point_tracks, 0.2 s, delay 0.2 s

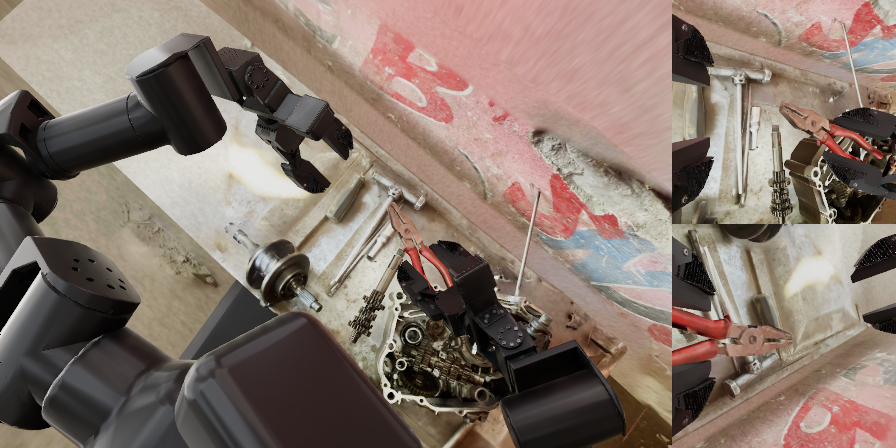R 145 57 834, -37 -48 79, 86 -51 9, 46. L -2 -93 818, 53 43 73, -54 83 -10, 47. Camera 1007, 0 -16 -99
0: (460.6, 299.0, 0.739)
1: (404.3, 266.7, 0.831)
2: (436.3, 247.1, 0.837)
10: (292.9, 127.7, 0.730)
11: (324.0, 185.3, 0.814)
12: (345.7, 152.7, 0.821)

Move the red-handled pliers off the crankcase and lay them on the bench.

0: (443.1, 259.0, 0.746)
1: (392.2, 233.3, 0.838)
2: (400.2, 225.1, 0.841)
10: (339.5, 141.9, 0.725)
11: (352.5, 202.7, 0.811)
12: (381.3, 176.5, 0.818)
